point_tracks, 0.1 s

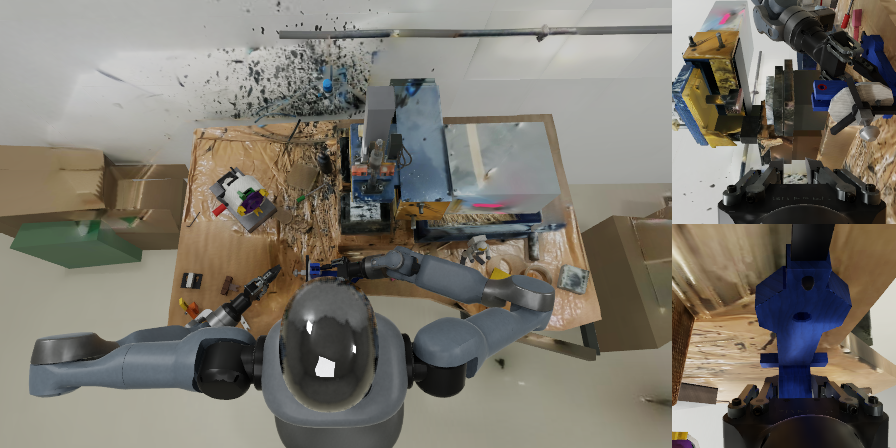R -58 170 1271, -86 18 47, 1 94 -34, 34. L -177 136 1153, 70 -67 26, 2 38 93, 24. Camera 1283, -1 -36 -93
0: (350.1, 270.4, 1.215)
1: (318.7, 266.9, 1.281)
2: (318.6, 282.7, 1.262)
10: (248.0, 297.0, 1.122)
11: (278.9, 270.5, 1.174)
12: (276.7, 266.6, 1.133)

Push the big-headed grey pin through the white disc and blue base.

0: (349.9, 270.8, 1.219)
1: (318.5, 269.5, 1.282)
2: (318.5, 280.7, 1.269)
10: (248.1, 297.1, 1.122)
11: (279.0, 270.6, 1.174)
12: (276.7, 266.6, 1.133)
